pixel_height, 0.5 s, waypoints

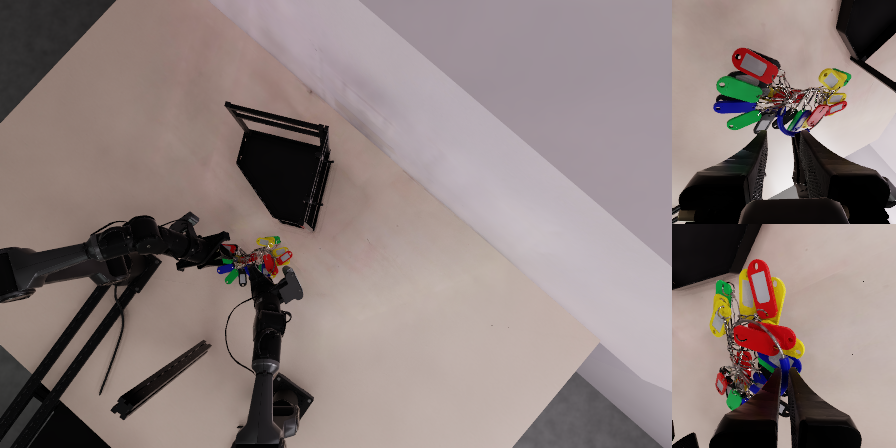R -188 1151 -80, -20 91 38, 35 42 -84, 5. L -284 1104 -20, 51 83 -22, 80 -37 47, 27. Camera 1264, 0 100 6, 100 0 0

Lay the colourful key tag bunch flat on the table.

R261276127506501499495 L228262157493497502499
